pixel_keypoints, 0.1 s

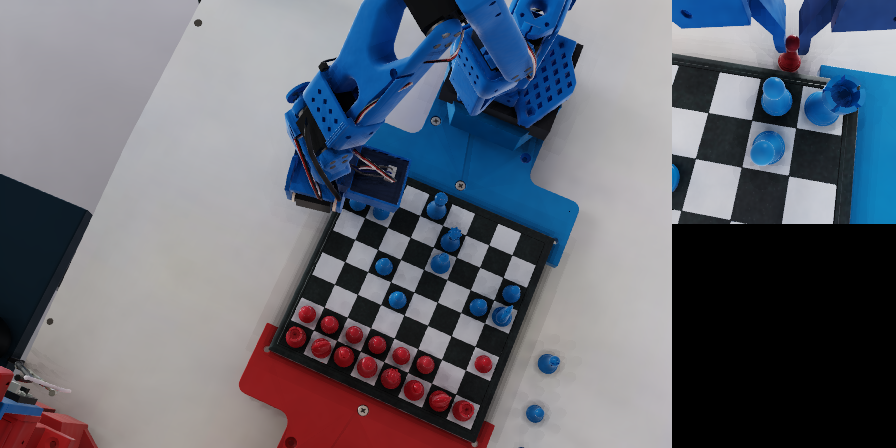R -13 -25 732, 0 28 96, 29 -92 27, 5. Camera 725, 0 -26 -97

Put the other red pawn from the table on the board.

R480377482478471485485439484
